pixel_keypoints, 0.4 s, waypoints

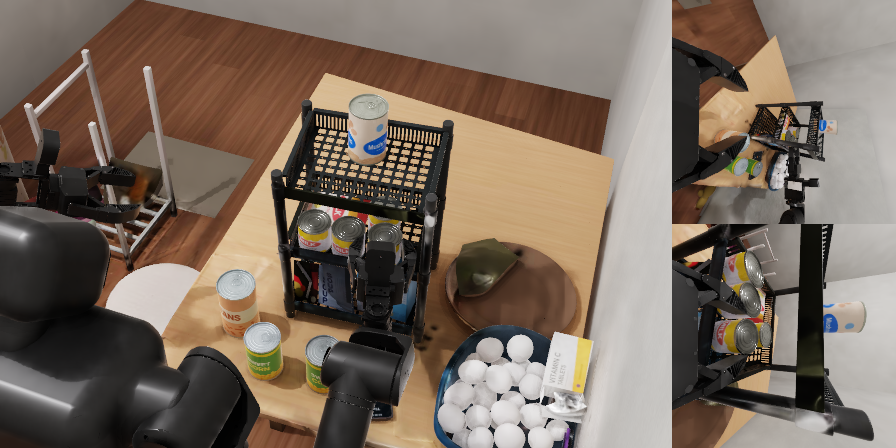R 88 34 1463, 8 -60 80, 100 6 -6, 71. L -371 -53 1463, 90 4 44, 29 70 -65, 76. Camera 1337, 0 -68 -73

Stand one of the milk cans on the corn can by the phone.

R545581509530517508566521509 L237453500307486499300432501
